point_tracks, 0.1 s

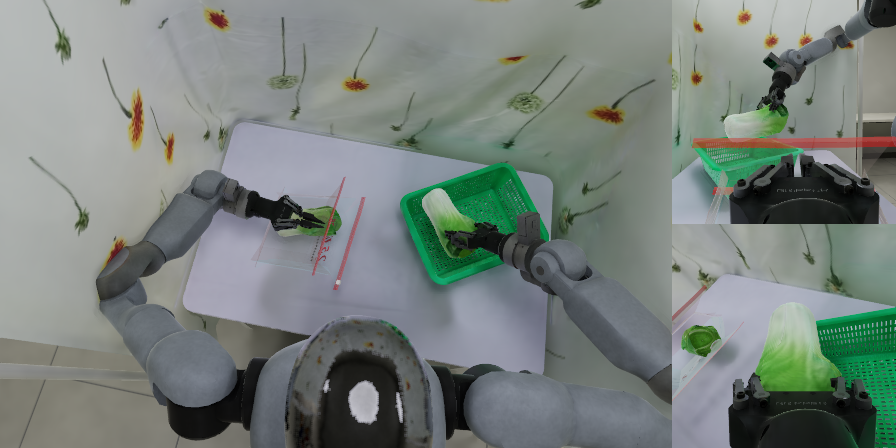R 286 7 1158, -51 -25 82, 85 -25 46, 65. L -38 1 1159, 96 27 -10, -29 90 -31, 9. Camera 1280, 1 -32 -95
0: (488.8, 240.1, 1.060)
1: (438.1, 231.1, 1.139)
2: (463.5, 222.3, 1.178)
10: (275.2, 211.2, 1.171)
11: (319.0, 229.5, 1.154)
12: (322.5, 219.1, 1.163)

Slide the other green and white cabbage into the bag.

0: (489.0, 240.2, 1.060)
1: (444.5, 229.0, 1.148)
2: (457.7, 224.4, 1.168)
10: (275.2, 211.2, 1.171)
11: (319.5, 227.9, 1.156)
12: (322.0, 220.6, 1.162)
